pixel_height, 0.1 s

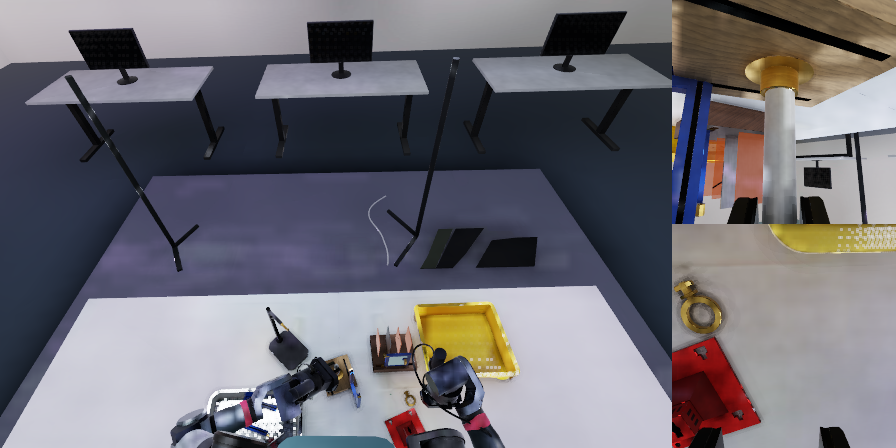R 302 1210 310, 5 100 -2, 100 -5 2, 45. L -45 1232 432, 60 60 53, -67 0 74, 18. Camera 1337, -2 73 69, 100 3 0

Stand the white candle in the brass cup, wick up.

L335368101500500500482
